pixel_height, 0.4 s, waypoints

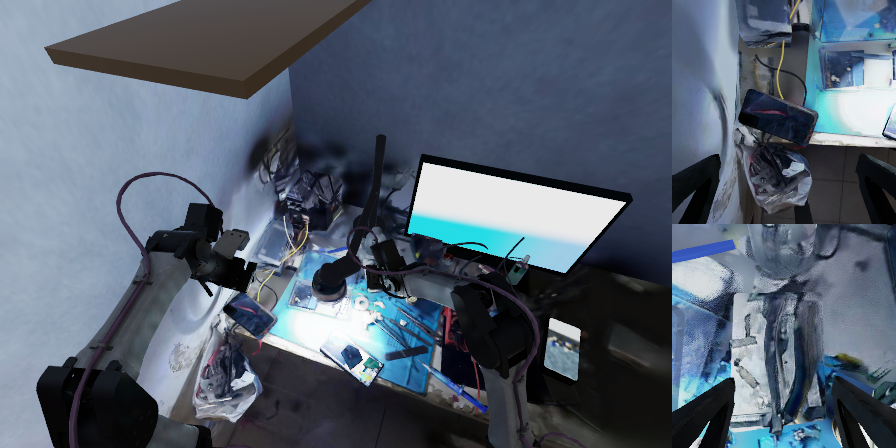R 137 817 570, -3 78 63, 100 -1 5, 64. L -246 639 443, 11 91 39, 96 0 -28, 90. Camera 879, -1 72 69, 100 1 0

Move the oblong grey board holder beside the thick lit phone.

R382270057502504500499 L234276240500500500500
